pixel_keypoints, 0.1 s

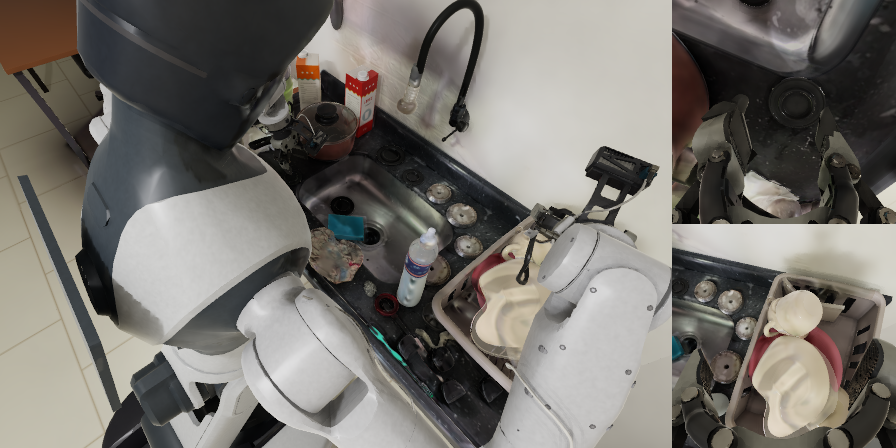R 388 3 564, 46 -22 86, 82 47 -32, 121. L -121 -176 1017, 22 58 79, -48 77 -43, 53. Camera 777, 1 -59 -81

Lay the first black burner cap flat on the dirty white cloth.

L447365506451424508464403504
